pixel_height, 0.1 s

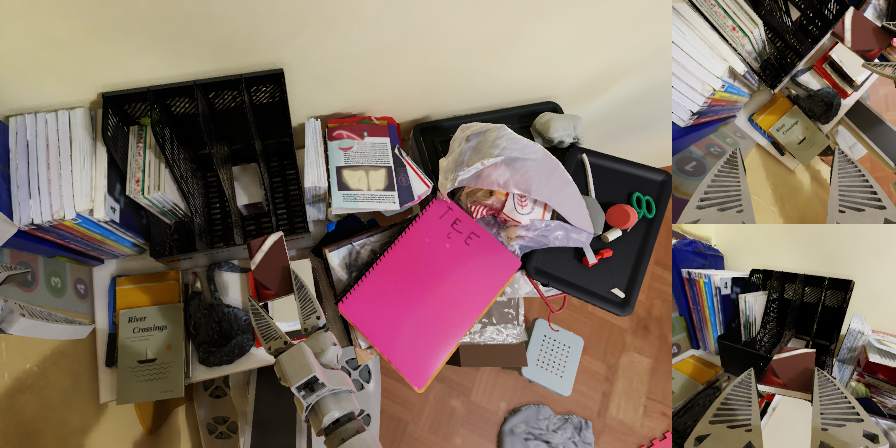R -85 656 85, -45 37 81, 84 -11 52, 76. L -370 529 51, 7 100 2, 81 -4 -58, 119. Camera 832, 3 95 30, 100 -3 0

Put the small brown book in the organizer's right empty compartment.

R267279199499486485459
